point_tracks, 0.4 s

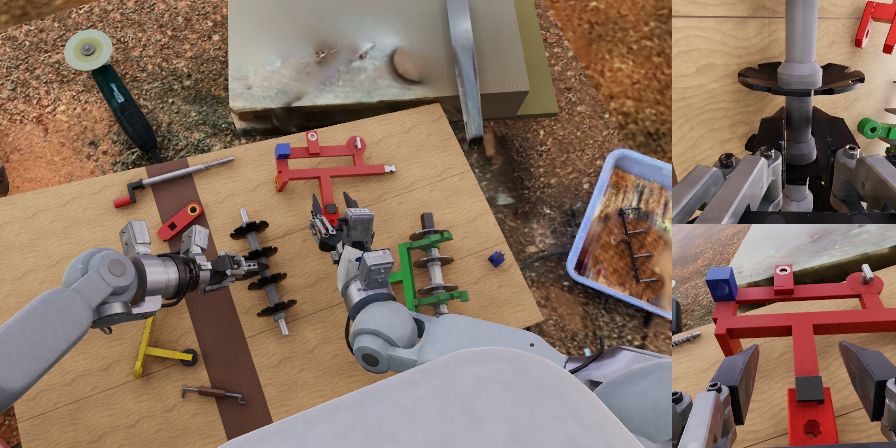R -10 -47 1092, -27 -70 66, 95 -8 30, 55. L -130 79 1085, 67 -1 74, 66 -46 -59, 17. Camera 1213, 0 -32 -95
0: (349.3, 247.4, 1.013)
1: (309.4, 198.8, 1.081)
2: (350.5, 195.9, 1.104)
10: (204.1, 274.1, 0.996)
11: (267.3, 264.8, 1.074)
12: (254.9, 273.7, 1.096)

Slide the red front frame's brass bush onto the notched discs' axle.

0: (349.4, 247.4, 1.013)
1: (309.4, 198.8, 1.081)
2: (350.7, 196.0, 1.104)
10: (203.6, 273.7, 0.997)
11: (269.4, 262.5, 1.071)
12: (251.9, 275.0, 1.101)
